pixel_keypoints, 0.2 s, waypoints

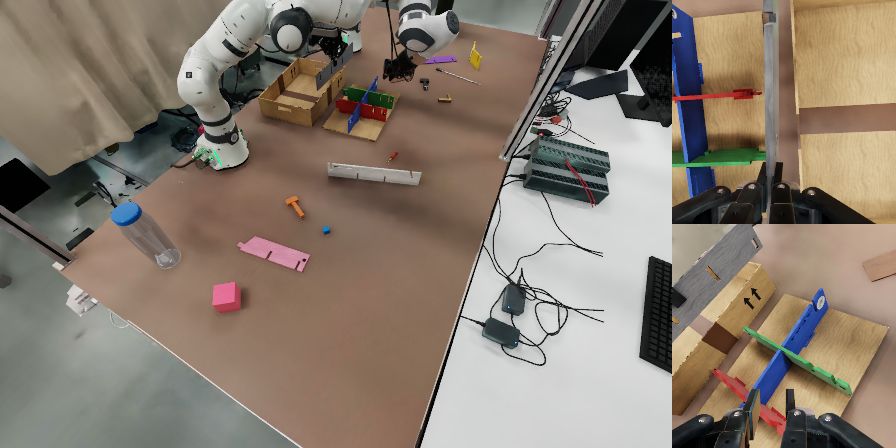R 213 -603 1241, -40 2 92, 92 0 40, 26. L -9 -704 1325, 5 62 78, -89 -33 32, 7. Camera 858, -2 -59 -81

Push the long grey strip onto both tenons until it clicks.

R565258558545291549554285554 L495247520495288519498289523
